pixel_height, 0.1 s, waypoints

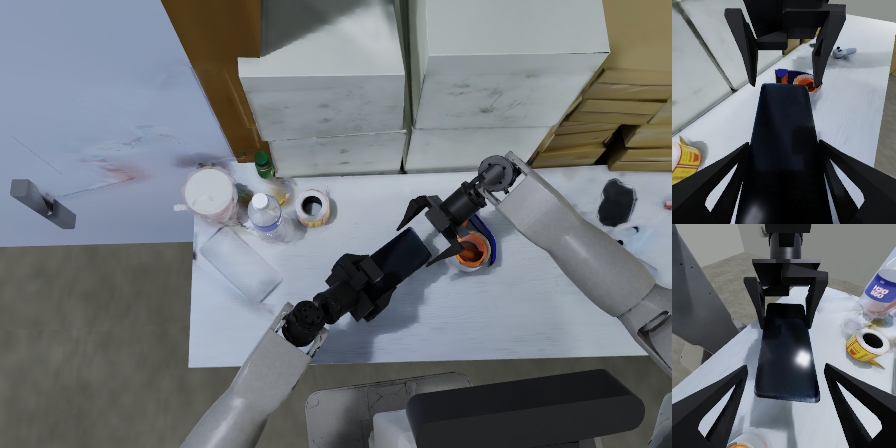R 156 1101 271, -68 52 -52, -61 1 80, 89. L 79 1124 215, 67 53 51, 61 -1 -79, 81. Camera 1253, 0 96 27, 100 0 0

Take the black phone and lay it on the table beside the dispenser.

R410249145500500500499 L378275129500500500459
